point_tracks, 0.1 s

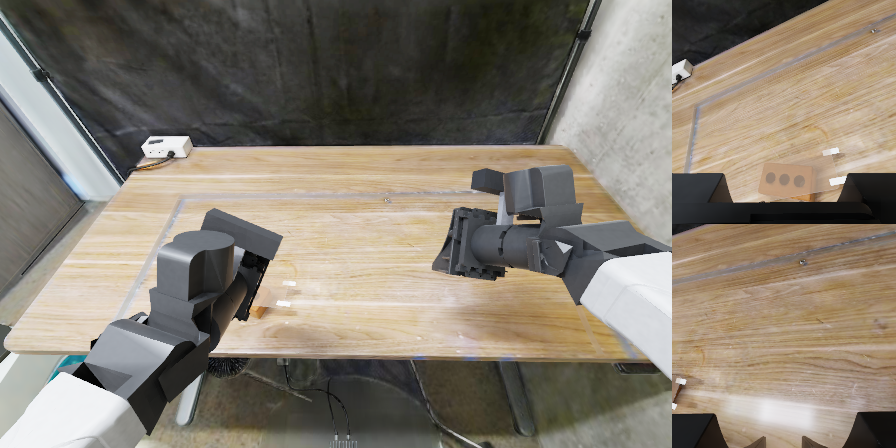R 185 76 537, -29 2 96, 94 16 29, 29. L -164 98 513, -1 -26 97, 92 39 11, 29. Camera 627, -2 -69 -73
0: (500.6, 278.2, 0.422)
1: (432.4, 266.6, 0.530)
2: (456.9, 270.1, 0.544)
10: (206.5, 326.4, 0.397)
11: (249.4, 289.4, 0.516)
12: (220.8, 278.4, 0.510)

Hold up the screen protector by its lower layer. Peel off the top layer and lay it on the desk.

0: (474.2, 276.5, 0.449)
1: (407.4, 269.1, 0.547)
2: (429.4, 274.6, 0.567)
10: (217.7, 341.9, 0.412)
11: (252.1, 304.1, 0.532)
12: (225.8, 290.1, 0.522)
